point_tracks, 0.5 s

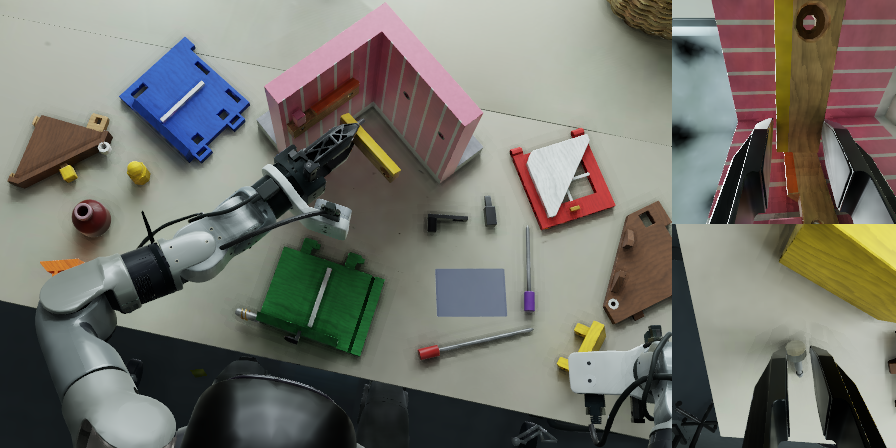R 369 193 901, 10 25 96, 2 -97 25, 13. L 19 -102 851, 76 -60 23, -6 29 96, 30. Camera 936, 0 -25 -97
0: (662.7, 373.6, 0.785)
1: (631.1, 391.6, 0.897)
2: (628.9, 364.4, 0.905)
10: (273.1, 198.5, 0.824)
11: (350.5, 146.6, 0.875)
12: (353.9, 129.4, 0.827)

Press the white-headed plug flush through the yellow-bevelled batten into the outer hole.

0: (666.9, 366.8, 0.774)
1: (634.0, 380.3, 0.887)
2: (632.6, 363.9, 0.892)
10: (298.1, 178.8, 0.843)
11: (377.8, 125.6, 0.873)
12: (378.9, 118.8, 0.854)
